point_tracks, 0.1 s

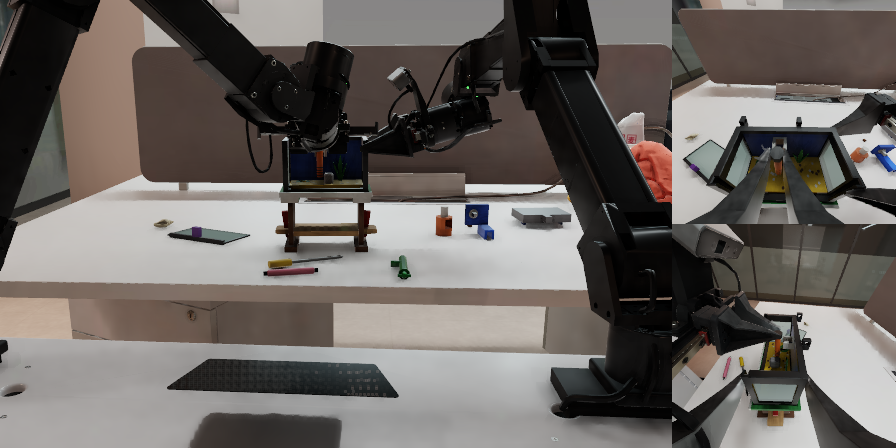R 50 -125 951, -96 26 6, 0 -23 97, 64. L -26 -130 938, 0 3 100, 100 0 0, 14. Camera 264, 0 -97 -23
0: (441.8, 124.4, 0.943)
1: (369.3, 147.4, 0.910)
2: (366.5, 142.2, 0.992)
10: (316.9, 125.9, 0.818)
11: (330.3, 140.6, 0.938)
12: (308.4, 140.6, 0.938)

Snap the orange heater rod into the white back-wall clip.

0: (441.8, 124.4, 0.943)
1: (368.6, 146.1, 0.929)
2: (367.1, 143.4, 0.972)
10: (317.2, 125.4, 0.820)
11: (325.8, 140.2, 0.940)
12: (313.0, 140.1, 0.940)
